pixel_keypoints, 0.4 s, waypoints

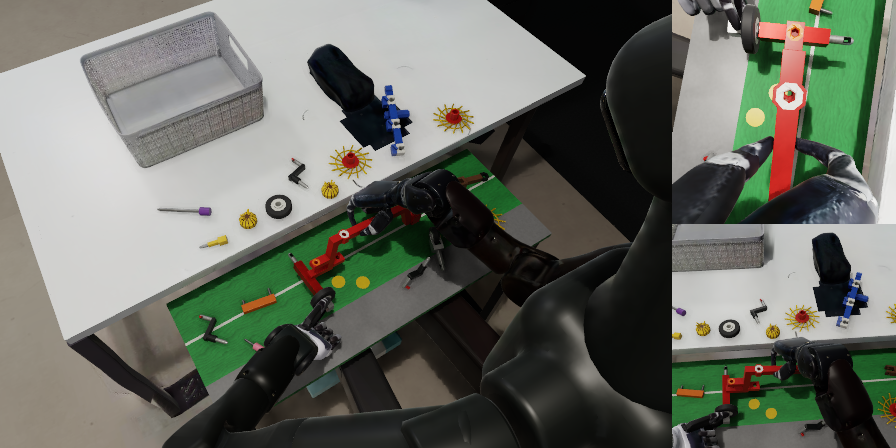R 45 14 1038, -29 72 63, -66 -63 42, 16, tips 1 92 166, -1 129 182, -14 93 121, -32 100 124, -51 106 119. L -19 159 1026, 48 -65 59, -20 57 80, 19, tips -4 103 162, -4 146 168, 12 111 112, 28 109 113, 48 110 110. Camera 882, 0 -55 -84

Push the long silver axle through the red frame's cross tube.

R542443500526515504519505498t500500500i500499500 L450705471484633461491628450t500500500i500500500
